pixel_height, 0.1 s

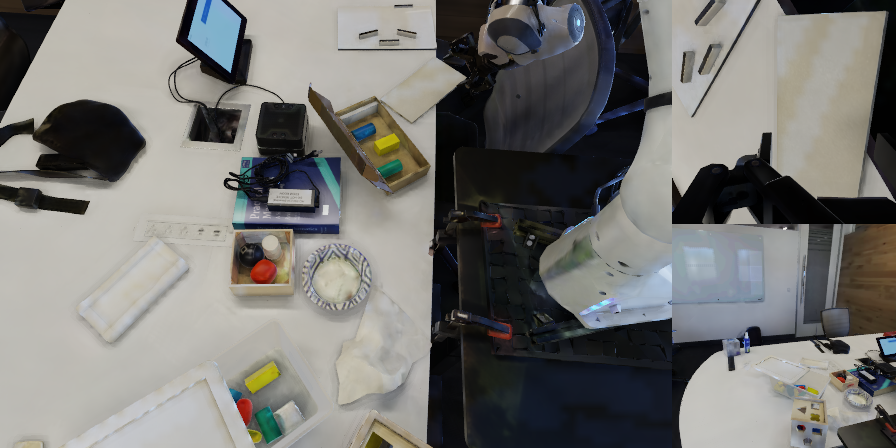R 308 823 873, -45 77 46, 54 64 -55, 74. Camera 914, 0 89 46, 100 0 0

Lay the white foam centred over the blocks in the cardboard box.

R449078062500500500501
